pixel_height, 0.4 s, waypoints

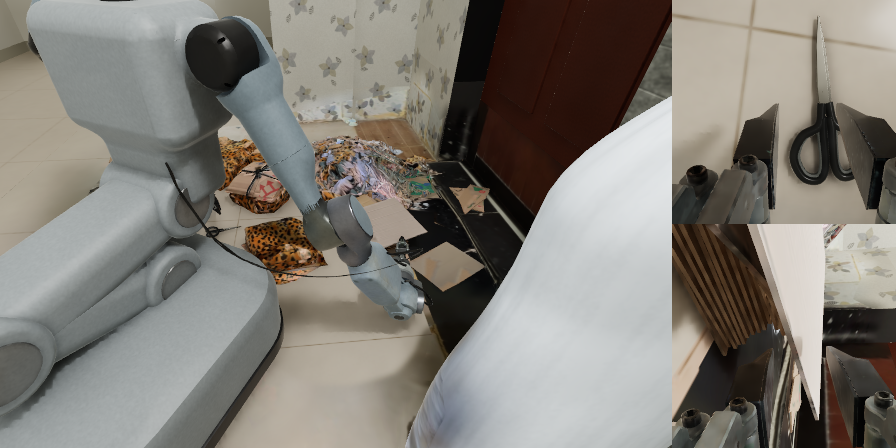R 221 786 926, 17 14 98, 3 -99 14, 30. L -434 787 1109, 33 94 2, 26 -8 -96, 30. Camera 869, 0 61 79, 100 0 0

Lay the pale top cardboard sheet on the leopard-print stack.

R402238083500500500477 L221194114510516494491
